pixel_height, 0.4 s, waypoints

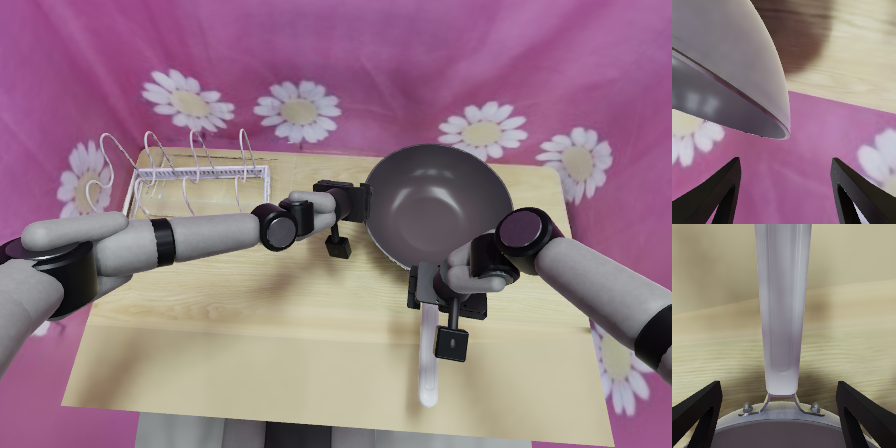R 173 666 176, -1 100 -8, -99 0 17, 71. L 43 696 419, 44 63 65, -90 32 30, 56. Camera 820, 0 90 45, 100 0 0

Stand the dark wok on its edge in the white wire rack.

R435310135500501500501 L361192104500502500502
